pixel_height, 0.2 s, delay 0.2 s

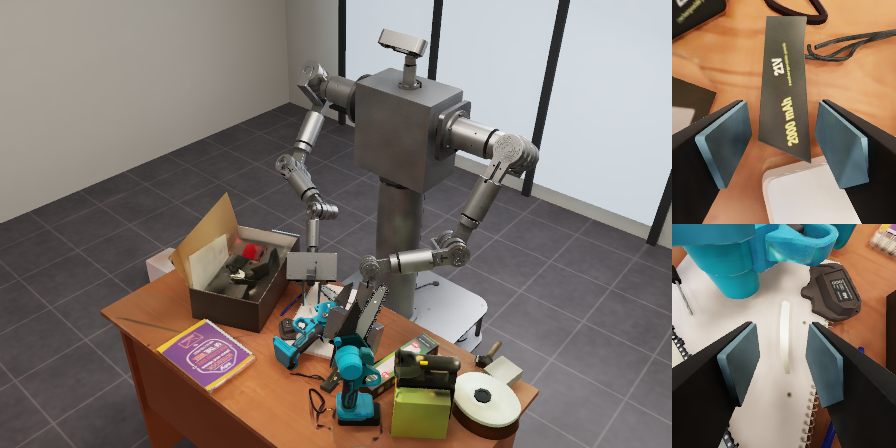R -76 1274 1442, -2 77 -64, -100 -1 3, 36. L 19 1308 1211, -27 88 -40, -85 -2 53, 49. Camera 1330, 0 56 83, 100 0 0

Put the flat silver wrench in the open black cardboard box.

R309311037500499500493 L343366022500500500499
